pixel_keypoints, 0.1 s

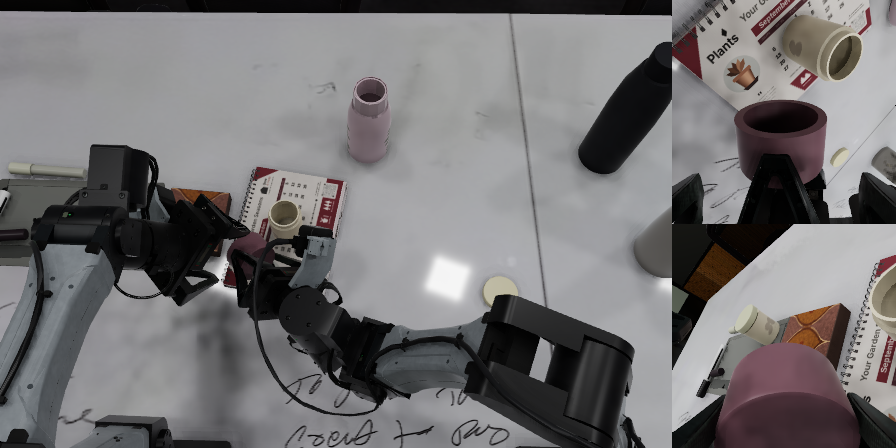R -111 48 848, -61 -57 55, 64 6 76, 56. L -146 38 808, 54 11 84, 55 -80 -25, 78. Camera 900, -1 -42 -91

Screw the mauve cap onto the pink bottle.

R496627495446552545469547497 L311511483404465480360544500
